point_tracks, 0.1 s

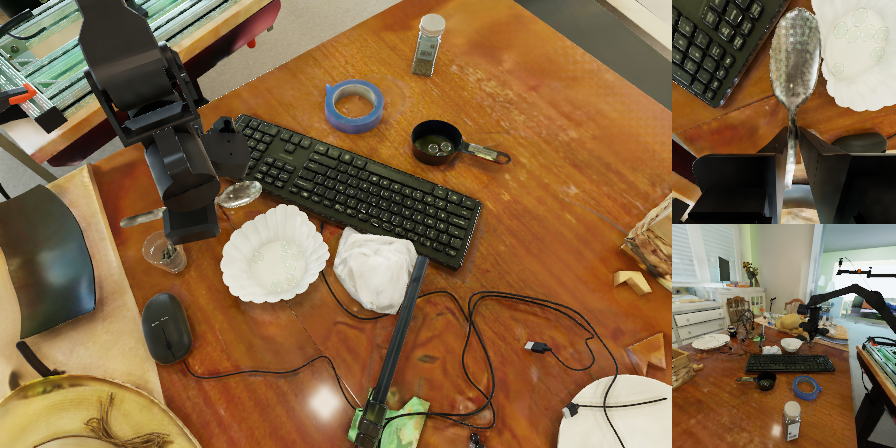R -198 -31 615, -6 46 89, 26 86 -43, 8. Camera 621, -1 -45 -89
0: (173.9, 151.0, 0.508)
1: (196.0, 194.1, 0.621)
2: (198.4, 210.6, 0.609)

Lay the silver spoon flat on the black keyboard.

0: (192.8, 144.9, 0.513)
1: (212.8, 189.6, 0.625)
2: (213.4, 202.5, 0.615)
